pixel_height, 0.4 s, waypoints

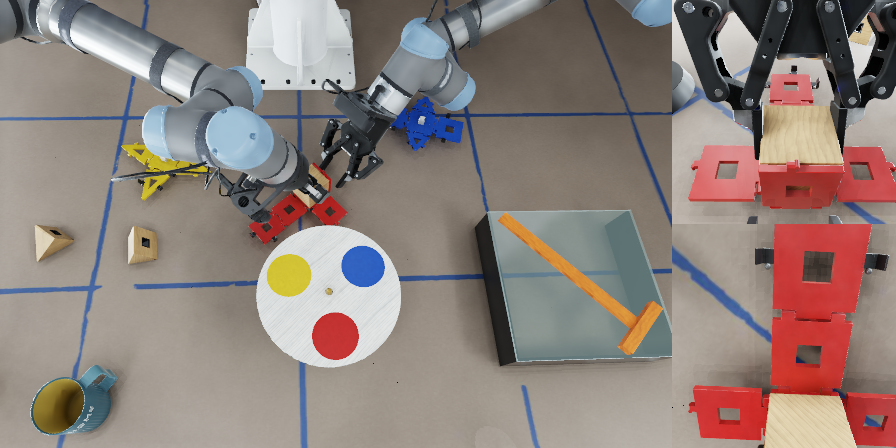R -16 748 426, 30 91 30, -71 0 70, 53. L 28 774 462, -52 71 -48, -68 0 73, 51. Camera 819, 4 91 41, 100 -5 0

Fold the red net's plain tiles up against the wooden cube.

R310184071500500500460 L327186009501500500537
